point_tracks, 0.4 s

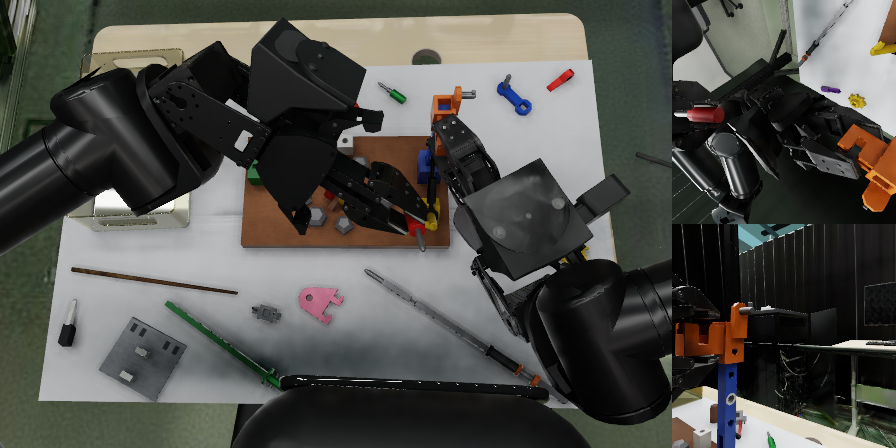R 122 -99 658, -47 -84 29, 7 29 96, 33. L 63 -10 539, 84 51 18, 52 -68 -51, 14. Camera 821, -6 -29 -96
0: (503.3, 225.4, 0.624)
1: (447.3, 125.2, 0.633)
2: (442.3, 145.6, 0.684)
10: (293.3, 144.0, 0.517)
11: (416.0, 200.4, 0.531)
12: (394.2, 226.2, 0.548)

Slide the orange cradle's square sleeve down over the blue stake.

0: (501.4, 227.6, 0.637)
1: (446.2, 129.8, 0.647)
2: (441.5, 149.0, 0.696)
10: (293.3, 144.0, 0.517)
11: (411.4, 205.9, 0.534)
12: (398.7, 220.9, 0.544)
